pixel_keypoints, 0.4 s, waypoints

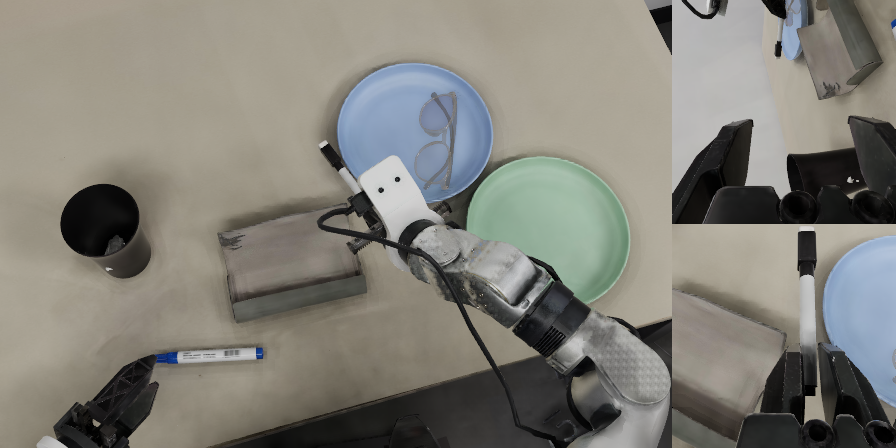R 38 -19 928, -42 -38 83, 81 -57 15, 8. L -176 147 790, 54 -64 56, -17 57 81, 54. Camera 942, 0 -35 -94

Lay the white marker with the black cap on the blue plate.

R583500518547432523563425520 L222874504313762507312709504
